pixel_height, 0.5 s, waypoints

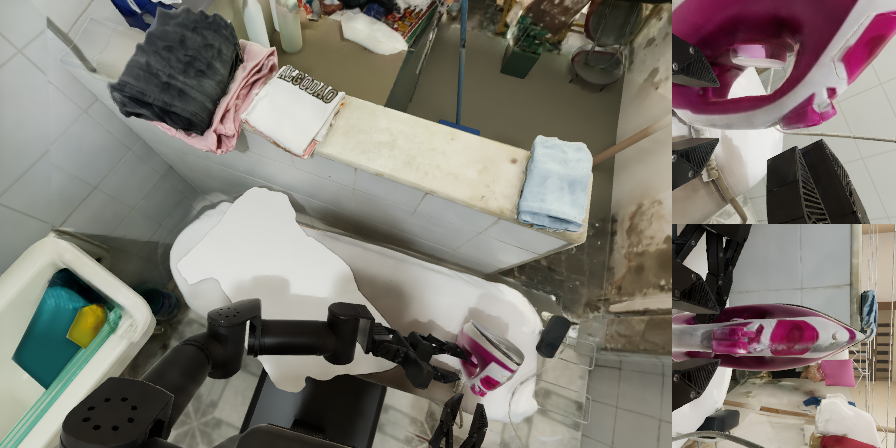R 307 885 -145, 45 11 88, 89 0 -46, 42. L 316 955 -73, 88 39 -26, -42 38 -83, 48. Camera 1012, 0 95 31, 100 0 0

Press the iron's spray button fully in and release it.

R472407140500501500458 L471372056500500500501
